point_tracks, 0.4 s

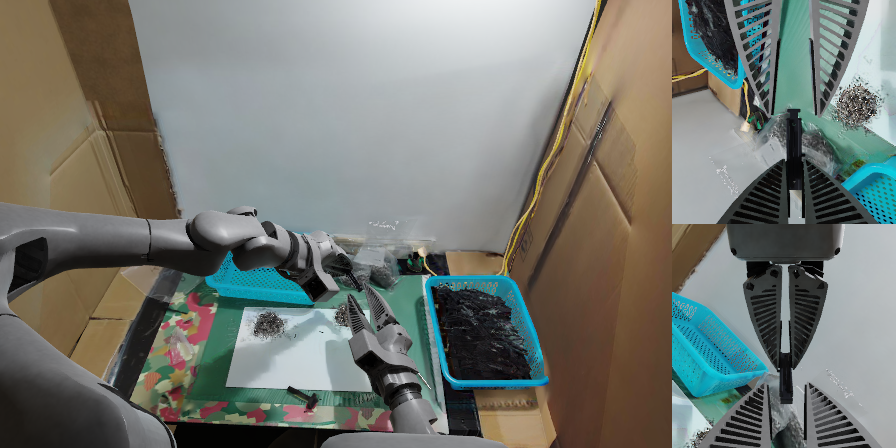R 51 147 971, -26 -60 75, 74 -63 -24, 33. L 17 95 1007, 46 21 86, -74 63 24, 13. Camera 878, 0 -76 -65
0: (379.4, 340.2, 0.880)
1: (350.8, 302.1, 0.977)
2: (369.9, 287.1, 0.964)
10: (316.4, 259.9, 0.903)
11: (338.3, 272.5, 1.011)
12: (349.5, 263.2, 1.003)

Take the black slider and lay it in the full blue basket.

0: (375.9, 332.5, 0.895)
1: (348.1, 295.6, 0.992)
2: (366.8, 281.0, 0.979)
10: (316.4, 259.9, 0.903)
11: (340.4, 270.7, 1.009)
12: (347.3, 265.1, 1.005)
